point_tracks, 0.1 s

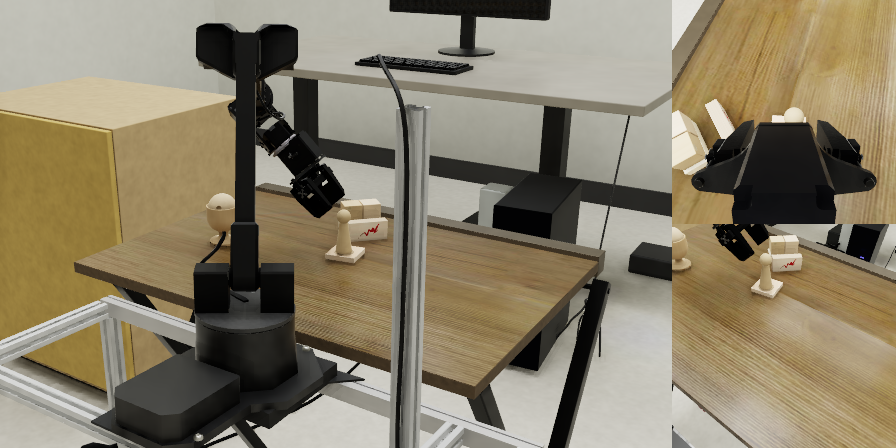R -12 -35 1190, 64 76 6, -32 34 -89, 52. Camera 449, 0 -94 -33
0: (272.7, 134.2, 1.182)
1: (335.6, 191.8, 1.222)
2: (319.1, 207.7, 1.158)

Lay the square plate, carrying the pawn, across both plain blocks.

0: (271.1, 147.8, 1.193)
1: (335.6, 203.6, 1.228)
2: (317.7, 219.7, 1.163)
